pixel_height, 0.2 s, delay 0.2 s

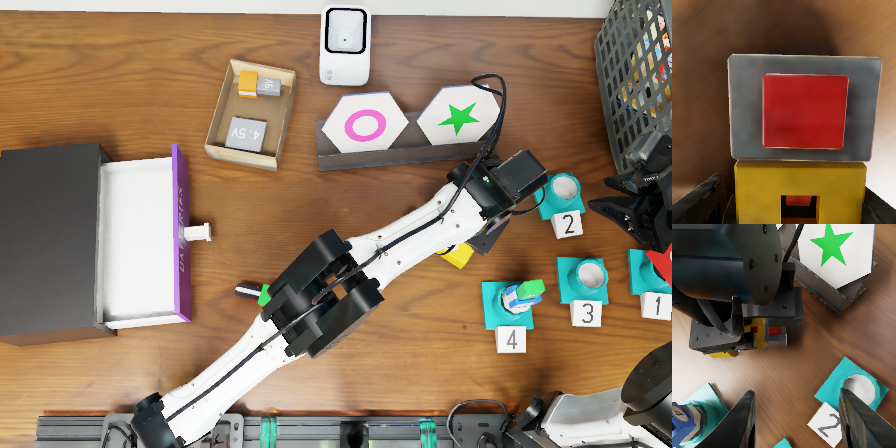R 367 681 279, -59 67 45, 62 1 79, 37. L 228 880 305, 14 97 20, 81 0 -58, 52. Camera 900, 2 94 33, 100 -2 0

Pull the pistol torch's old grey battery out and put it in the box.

R606195219500500500501 L463227020499500501460
